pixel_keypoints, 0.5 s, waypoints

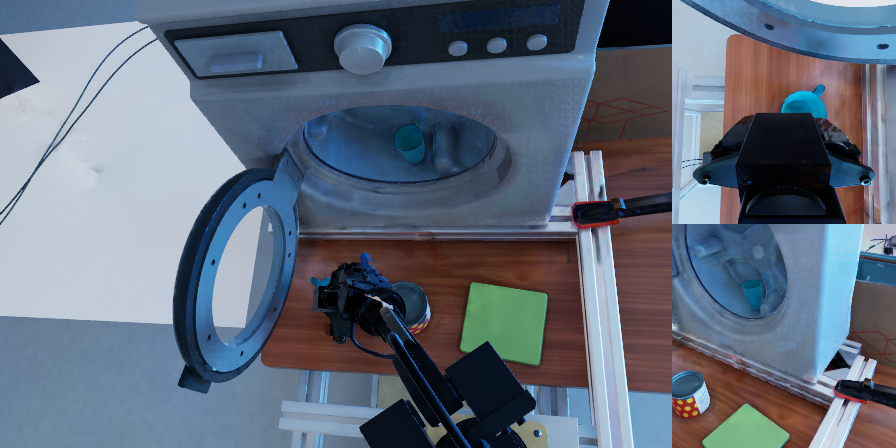R 0 112 772, -22 24 95, 5 -97 26, 48. Camera 824, -23 -38 -90

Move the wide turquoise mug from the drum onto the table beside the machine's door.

R525604486499661488501579488
